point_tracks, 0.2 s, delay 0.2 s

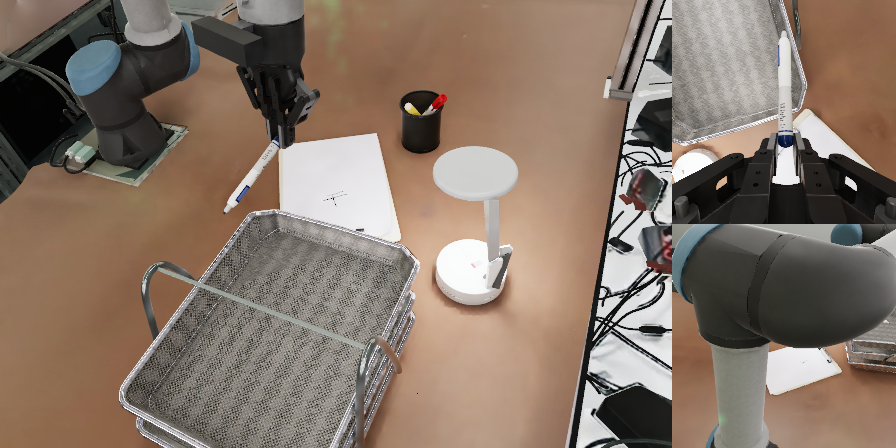R -74 -124 687, 0 74 67, -74 -46 50, 14. Camera 729, -10 -66 -74
0: (273.6, 43.6, 0.606)
1: (289.3, 135.8, 0.679)
2: (272.1, 126.5, 0.695)

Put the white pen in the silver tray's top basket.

0: (278.1, 61.9, 0.618)
1: (285.9, 150.9, 0.689)
2: (275.8, 145.3, 0.699)
